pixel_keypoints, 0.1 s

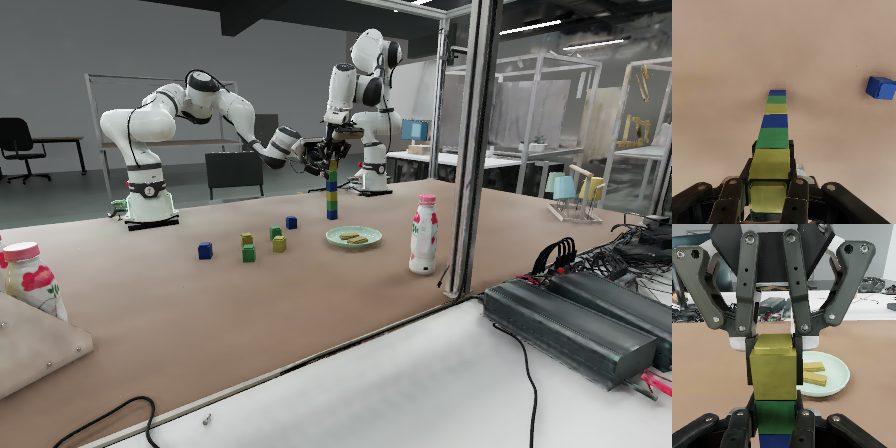R -19 -186 1339, 51 52 -69, -85 16 -51, 32. L -17 -220 1324, -13 87 48, -84 16 -52, 32. Camera 386, 0 -96 -29

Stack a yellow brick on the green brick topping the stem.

R481411501498430495493430508 L499370501493416506498415496
